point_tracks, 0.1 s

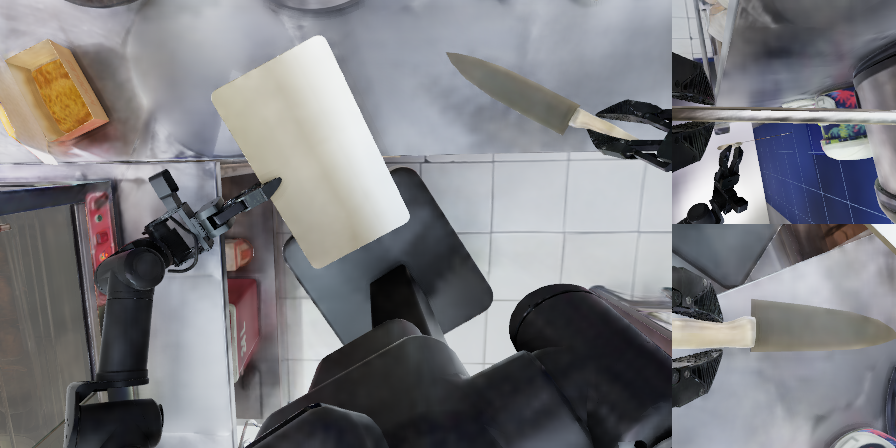R 450 -171 684, -44 -39 81, 44 -88 -18, 26. L -114 -82 780, 87 -48 -5, 12 31 -94, 14. Camera 868, -6 17 -98
0: (677.1, 139.5, 0.588)
1: (590.4, 136.5, 0.689)
2: (605.4, 111.9, 0.680)
10: (225.2, 211.7, 0.786)
11: (277.6, 183.9, 0.764)
12: (278.0, 180.2, 0.797)

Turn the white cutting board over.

0: (677.1, 139.6, 0.588)
1: (594.6, 129.7, 0.686)
2: (601.1, 118.9, 0.683)
10: (237.8, 234.4, 0.806)
11: (279.2, 195.7, 0.776)
12: (280.2, 193.5, 0.796)
